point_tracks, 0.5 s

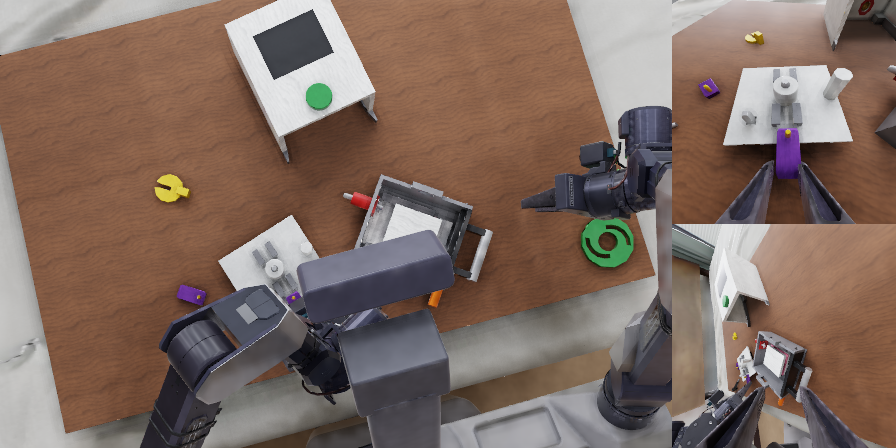R 281 -26 1169, -68 12 72, 73 11 67, 33. L -48 141 1275, -26 -28 92, 85 -52 9, 22. Camera 1342, 0 -15 -99
0: (616.2, 192.8, 1.083)
1: (526.0, 202.6, 1.152)
2: (547.5, 207.5, 1.187)
10: (324.4, 349.3, 1.164)
11: (316.3, 309.2, 1.277)
12: (293.0, 323.5, 1.273)

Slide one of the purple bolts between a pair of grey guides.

0: (616.2, 192.7, 1.083)
1: (525.9, 202.5, 1.151)
2: (547.7, 207.5, 1.187)
10: (319.5, 340.9, 1.166)
11: (305.8, 305.4, 1.277)
12: (294.7, 312.4, 1.276)
